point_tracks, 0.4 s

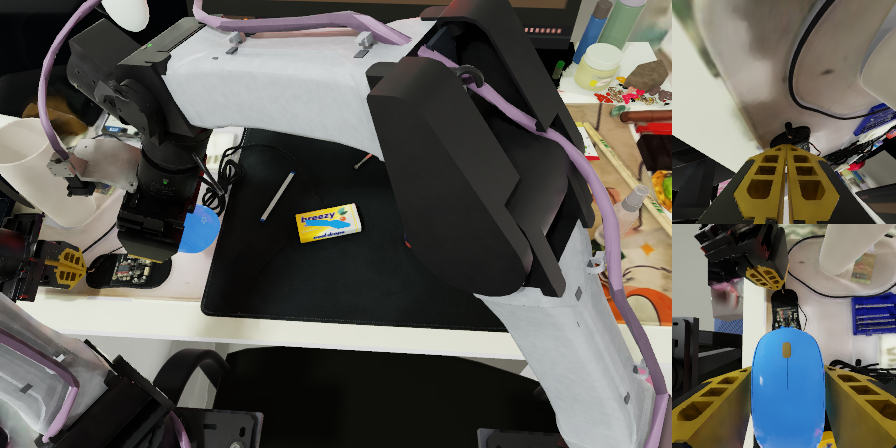R -208 0 549, -41 52 75, 3 -81 58, 58. L -337 59 611, 39 27 88, 11 -96 25, 0. Camera 544, -4 -58 -81
0: (171.9, 159.6, 0.459)
1: (148.0, 252.4, 0.527)
2: (164.9, 197.9, 0.572)
10: (-23.6, 249.4, 0.506)
11: (77.0, 262.4, 0.613)
12: (73.2, 277.7, 0.609)

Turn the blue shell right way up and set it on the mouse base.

0: (161.3, 176.4, 0.482)
1: (141.2, 260.0, 0.552)
2: (155.5, 213.6, 0.592)
10: (-12.3, 258.6, 0.511)
11: (86.1, 269.6, 0.619)
12: (82.4, 284.8, 0.614)
